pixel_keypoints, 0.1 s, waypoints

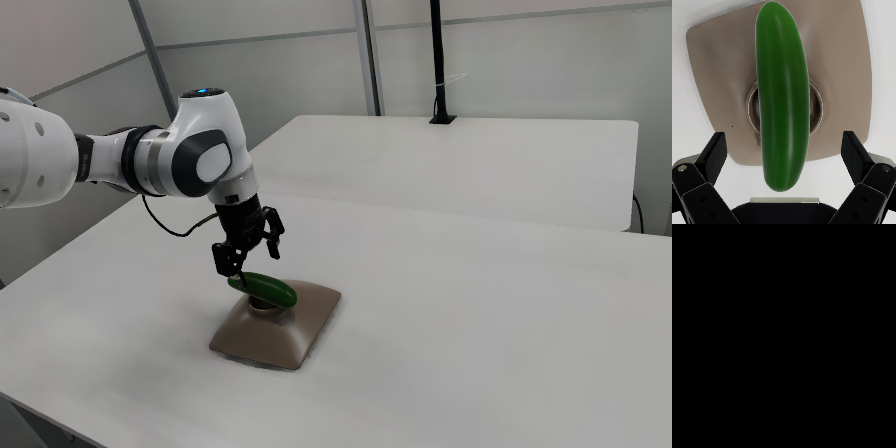R -143 91 933, 18 83 53, 59 -52 62, 89. Camera 677, -18 -83 -53

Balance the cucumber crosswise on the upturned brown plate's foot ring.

R400462474398571475438521477
